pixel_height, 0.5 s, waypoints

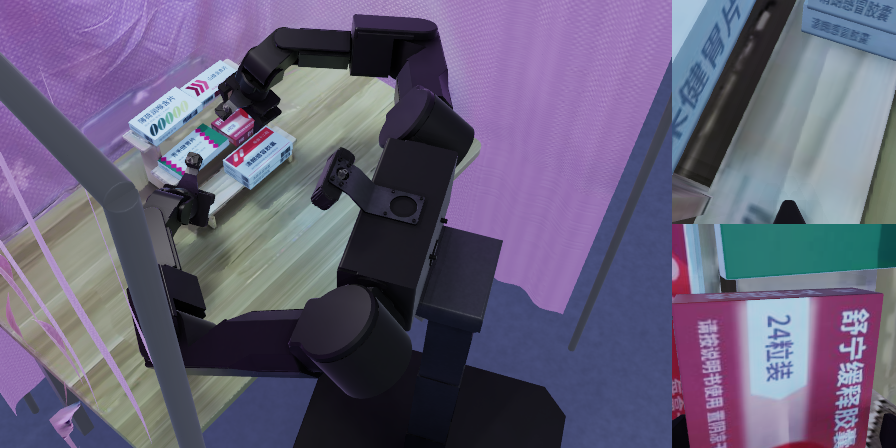R -198 1296 1259, -33 94 10, -72 -32 61, 81. L -279 1368 1081, 22 73 65, 95 0 -32, 0. Base. Camera 1423, 0 80 60, 100 0 0

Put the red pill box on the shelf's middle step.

R247114145498499499501 L202204057498500501500 B500500500
